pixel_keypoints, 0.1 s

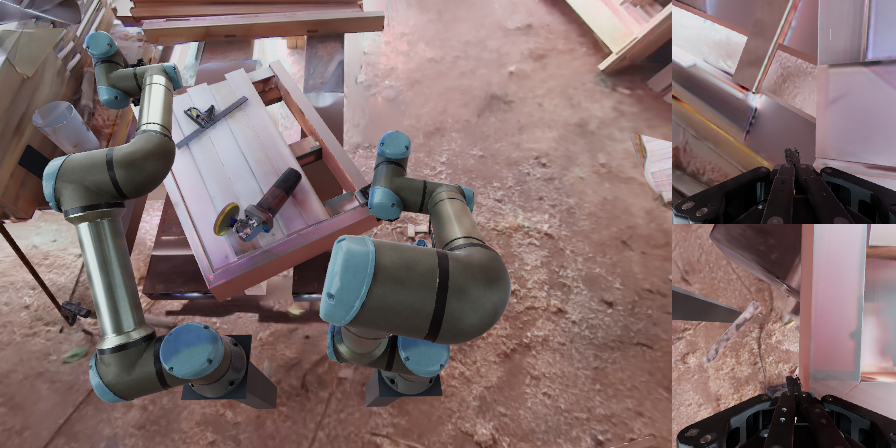R 133 -22 1123, -1 50 86, -48 -76 44, 0. L -693 -437 1334, -16 17 97, 43 90 -9, 0. Camera 1048, 1 -50 -87

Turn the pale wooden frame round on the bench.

R551447506548485506545478506 L289293497304327496301317498
